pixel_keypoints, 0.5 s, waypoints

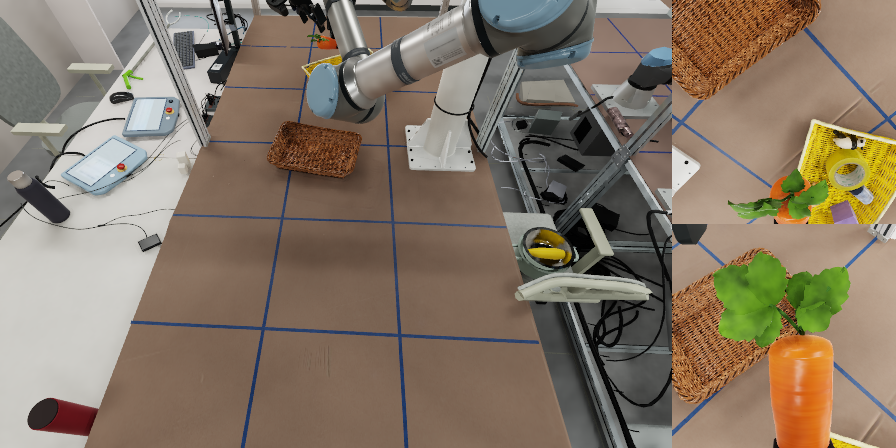R -2 -679 1287, -25 73 64, -67 -61 43, 30. L -74 -677 1173, 31 29 90, -67 -61 43, 88. Camera 1003, -1 -58 -82

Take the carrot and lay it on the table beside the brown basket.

R508178500501233505498230495 L468155501472193501492209501
